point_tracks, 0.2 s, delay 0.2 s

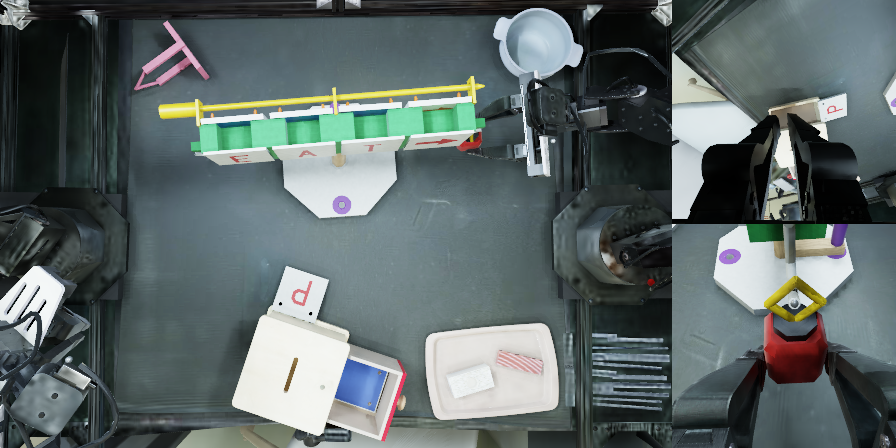R 213 -136 751, -87 9 48, -7 -100 5, 36. L -306 126 571, 21 17 96, 55 -84 3, 5. Camera 862, -1 -4 -100
0: (555.8, 123.1, 0.694)
1: (473.6, 154.9, 0.750)
2: (470.7, 119.9, 0.753)
10: (-13.0, 334.7, 0.455)
11: (84.8, 320.6, 0.571)
12: (73.0, 338.4, 0.571)

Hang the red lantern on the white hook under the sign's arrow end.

0: (554.8, 123.8, 0.696)
1: (473.5, 160.7, 0.752)
2: (469.5, 115.7, 0.756)
10: (-13.0, 334.8, 0.455)
11: (84.7, 321.0, 0.571)
12: (73.2, 338.3, 0.570)
